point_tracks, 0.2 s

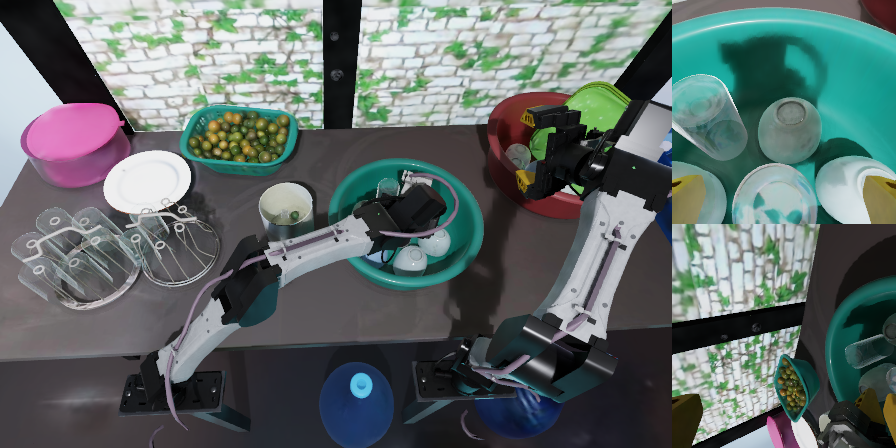R 342 -138 666, -28 -42 87, 13 87 47, 93. L 176 -37 872, 32 -29 90, 92 31 -23, 79. Camera 854, 0 -55 -84
0: (583.0, 166.3, 0.562)
1: (529.6, 115.5, 0.640)
2: (522.9, 176.7, 0.692)
10: (402.6, 223.1, 0.764)
11: (431.4, 214.7, 0.861)
12: (390.5, 202.2, 0.884)

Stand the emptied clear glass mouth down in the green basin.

0: (582.9, 166.2, 0.562)
1: (529.5, 115.3, 0.639)
2: (522.9, 176.9, 0.692)
10: (390.0, 215.2, 0.716)
11: (424.0, 204.9, 0.809)
12: (380.2, 192.4, 0.835)
